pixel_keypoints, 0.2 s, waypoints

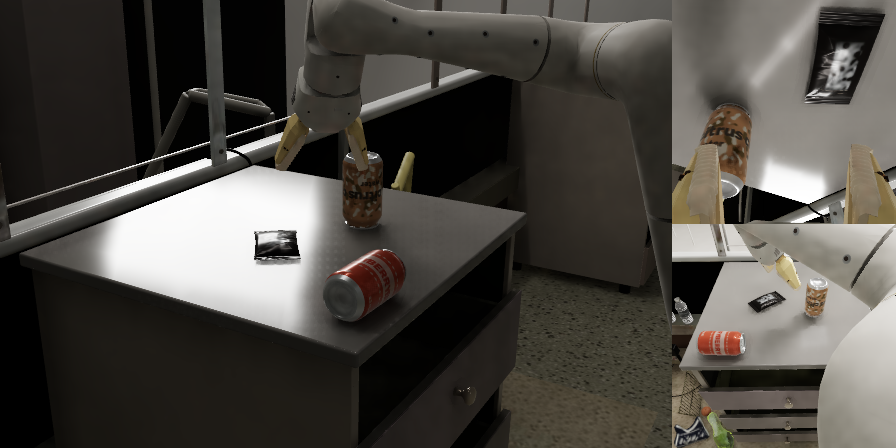R -21 -86 1206, -10 71 69, -99 1 -15, 105. Camera 448, 0 -94 -34

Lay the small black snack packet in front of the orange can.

R455340499497447485409449489
